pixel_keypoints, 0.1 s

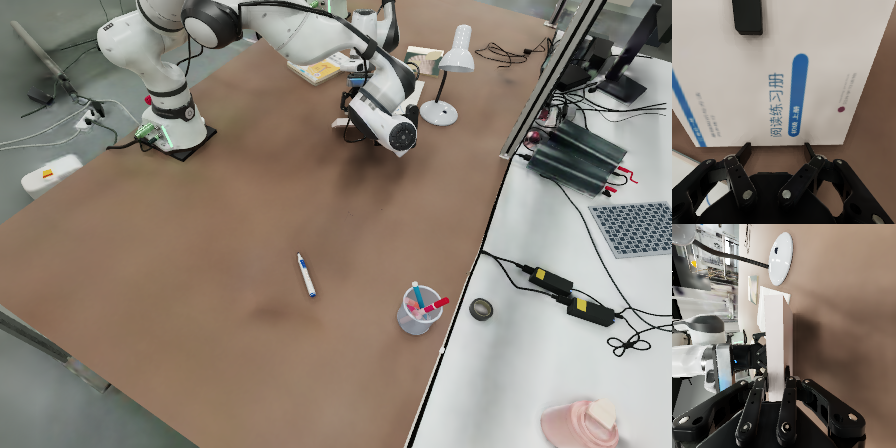R 124 -332 1188, -9 -36 93, 2 93 36, 27. L 91 -369 1335, -2 88 47, -99 3 -10, 88. Camera 862, 6 -59 -80

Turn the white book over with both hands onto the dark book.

R545358493537349500537359491 L527282492509335494541335494
